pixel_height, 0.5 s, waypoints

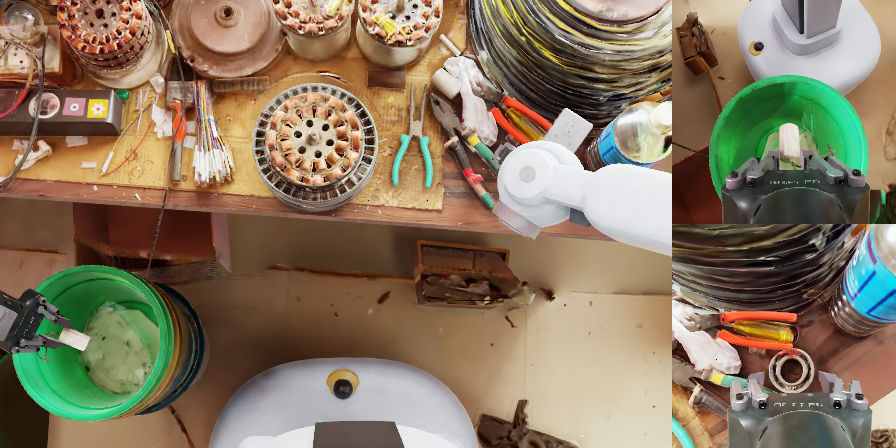R 285 1147 296, 20 94 28, 82 0 -57, 67. L -414 1244 60, 34 93 -15, -42 0 -91, 24. Camera 1583, 0 98 19, 100 0 0

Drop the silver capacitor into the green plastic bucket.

R529171429500500500502 L070336329500500500476
